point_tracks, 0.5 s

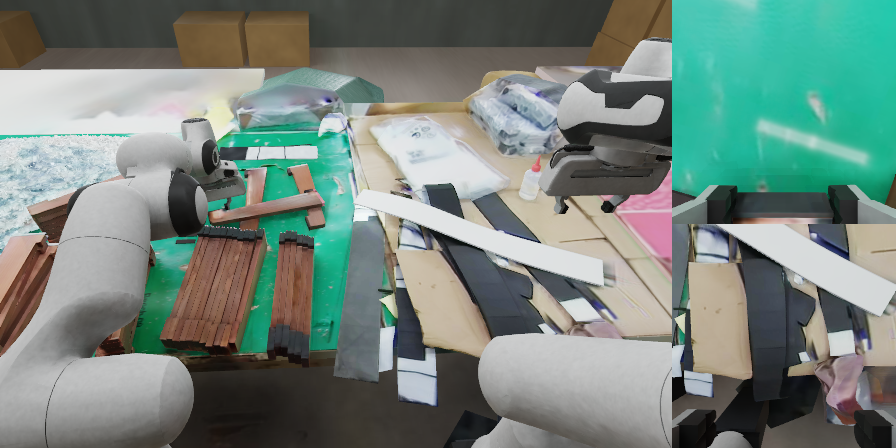R 458 -31 716, -3 78 63, 100 -2 7, 78. L -375 -48 1221, 4 83 56, 93 -23 28, 52. Camera 800, 1 -76 -65
0: (616.5, 148.1, 0.640)
1: (559.8, 207.5, 0.712)
2: (610.4, 206.4, 0.719)
10: (207.8, 174.2, 1.154)
11: (227.8, 206.1, 1.232)
12: (204.4, 211.2, 1.211)

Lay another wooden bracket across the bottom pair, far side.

10: (207.7, 173.5, 1.153)
11: (226.2, 205.9, 1.229)
12: (205.9, 210.2, 1.211)
